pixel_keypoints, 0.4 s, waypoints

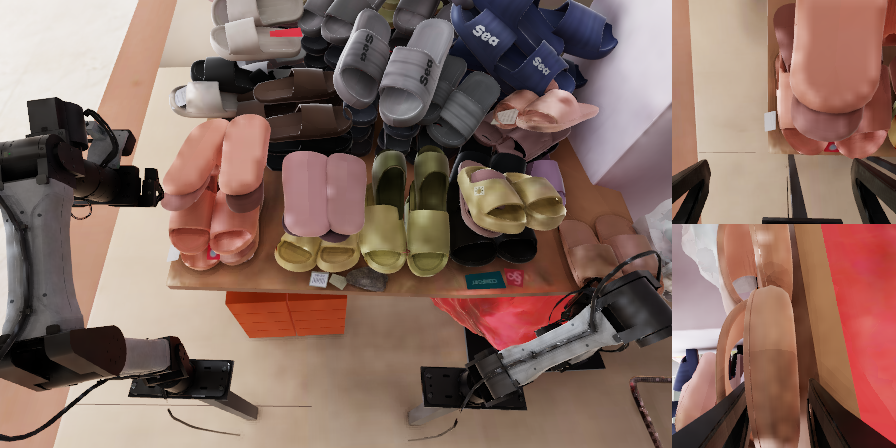R 600 147 901, 57 -55 61, -9 69 72, 39. L -379 -57 718, 0 8 100, 100 0 0, 98. Camera 881, -1 -52 -86

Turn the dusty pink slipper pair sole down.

R744650501761586500745609505 L257436500
